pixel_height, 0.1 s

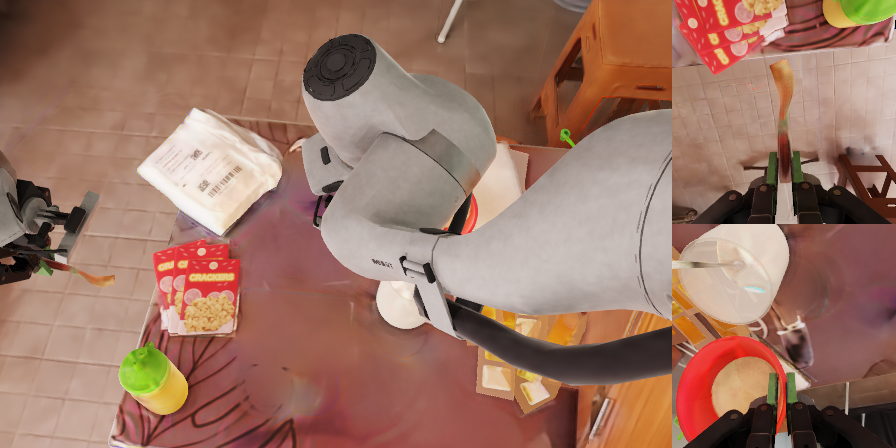R 99 676 425, 29 94 20, -83 14 54, 5. L -377 667 324, -1 100 0, -18 0 -98, 10. Camera 849, 0 87 50, 100 0 0

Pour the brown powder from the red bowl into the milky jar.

R404211168521499493495 L043262182500500500490
